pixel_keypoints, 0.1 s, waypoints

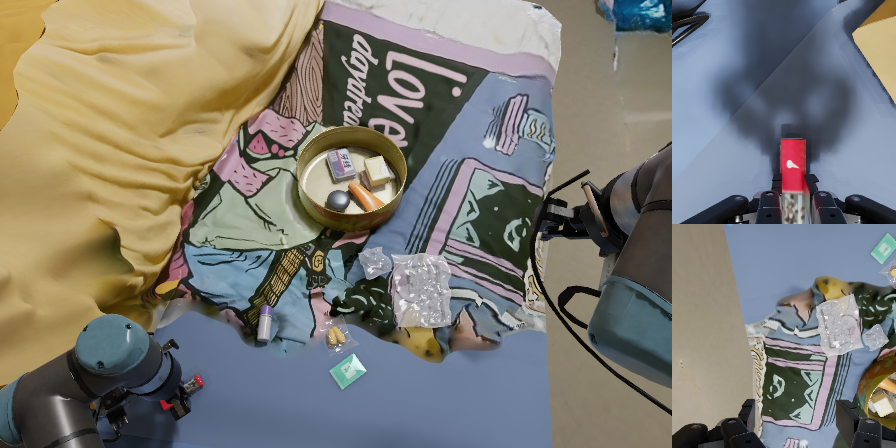R 306 20 597, 9 21 97, -95 -27 15, 68. L -286 307 858, 0 50 86, -57 -71 41, 21. Camera 914, 0 -50 -86

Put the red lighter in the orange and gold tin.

R785492501774539500701509501 L330683464349704464353718473
